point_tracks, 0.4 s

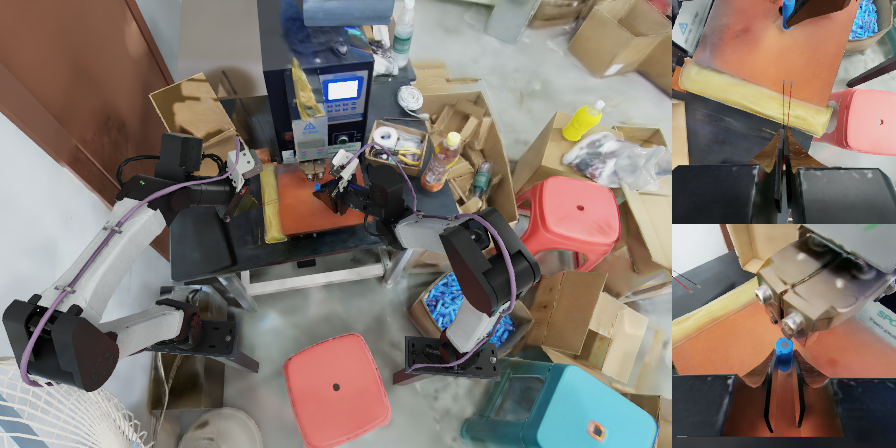R -41 -80 868, -86 -36 36, 49 -77 40, 14. L -182 -46 789, 69 -4 72, 48 78 -41, 1. Camera 861, 1 -46 -89
0: (362.8, 207.9, 0.825)
1: (315.4, 196.1, 0.861)
2: (322.4, 186.0, 0.875)
10: (201.2, 203.2, 0.702)
11: (255.2, 206.8, 0.785)
12: (251.6, 199.7, 0.794)

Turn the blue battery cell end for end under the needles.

0: (361.4, 207.1, 0.825)
1: (315.6, 193.3, 0.865)
2: (319.8, 187.3, 0.873)
10: (201.2, 203.1, 0.702)
11: (255.2, 206.7, 0.785)
12: (251.7, 199.9, 0.793)
